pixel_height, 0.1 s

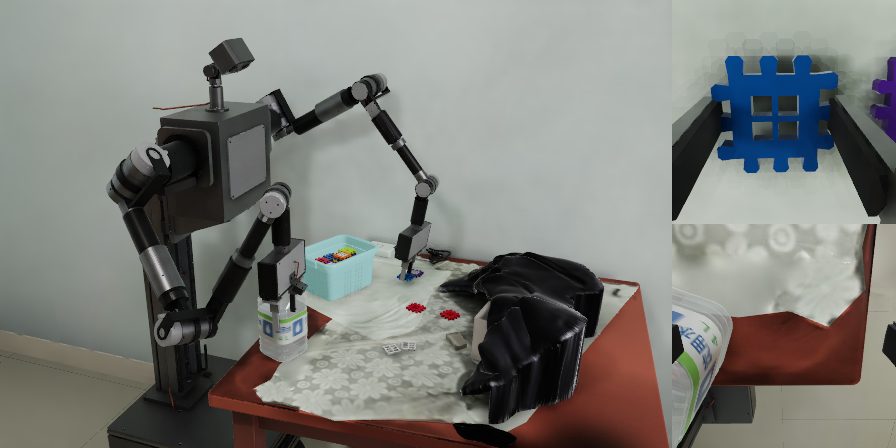R -117 702 1312, 1 100 1, -36 1 -93, 82. L 223 851 1868, -14 99 8, 50 0 86, 43. Camera 881, 0 34 94, 100 0 0

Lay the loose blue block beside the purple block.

R285316179500500500500 L406276021500500500494
